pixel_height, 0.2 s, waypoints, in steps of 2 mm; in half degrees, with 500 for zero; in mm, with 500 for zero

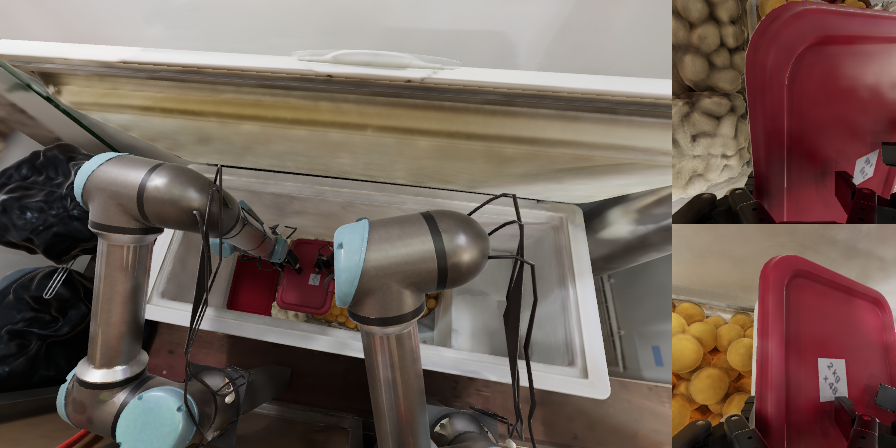R -104 1062 237, -43 88 -21, -90 -39 21, 69. L -232 1080 253, 49 69 -52, 77 -63 -11, 69. Camera 1456, -6 92 38, 100 7 0

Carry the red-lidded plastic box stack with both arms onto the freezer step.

R333274202500502503461 L301271190501499498460
